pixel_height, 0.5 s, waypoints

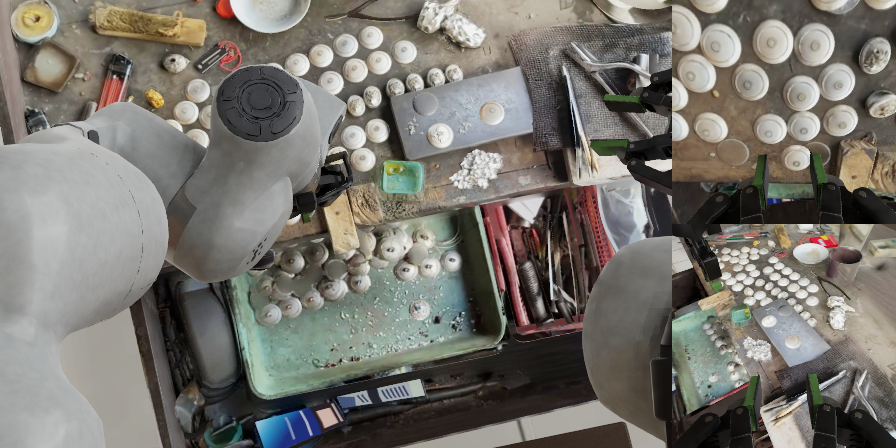R 279 984 353, -79 55 26, 31 0 95, 44. L -58 1090 285, 0 100 0, 96 0 28, 40. Camera 1101, 0 97 24, 100 0 0

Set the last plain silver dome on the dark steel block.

R611122118500500500501 L285213013500501500499
